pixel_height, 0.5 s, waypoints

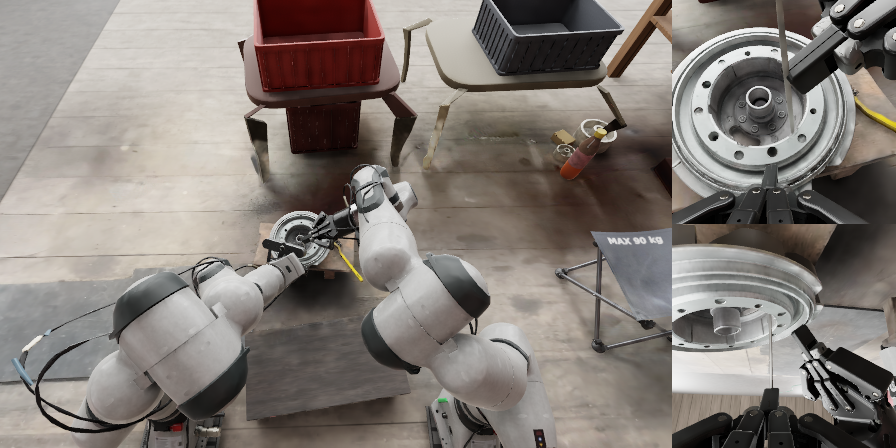R -81 964 576, -86 50 -14, 16 0 -99, 3. L -119 1041 538, 22 74 64, 95 -1 -31, 0. Camera 1177, 1 84 55, 100 -1 0

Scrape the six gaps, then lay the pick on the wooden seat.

R306237229498501497497 L295263131499499502501
